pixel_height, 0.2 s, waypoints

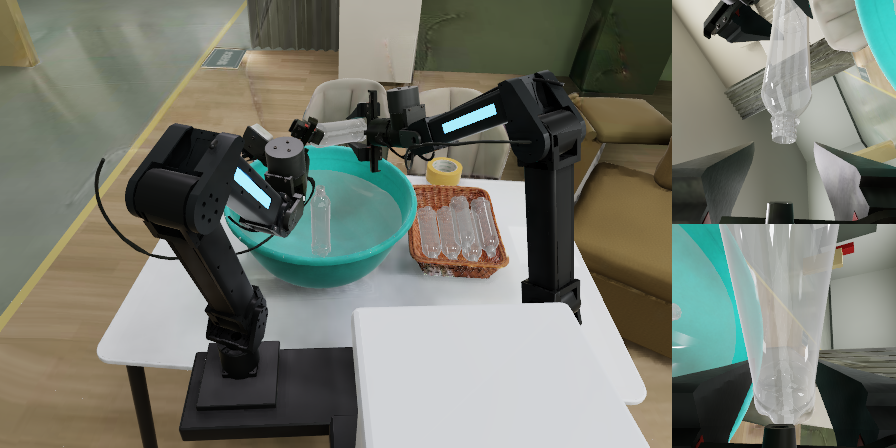R 38 490 961, -60 35 72, -4 -91 41, 50. L -67 434 831, 3 -8 100, -46 88 8, 56. Camera 847, 1 62 79, 100 -1 0

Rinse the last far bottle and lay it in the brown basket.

R351131358502499498459 L284140410499501500501
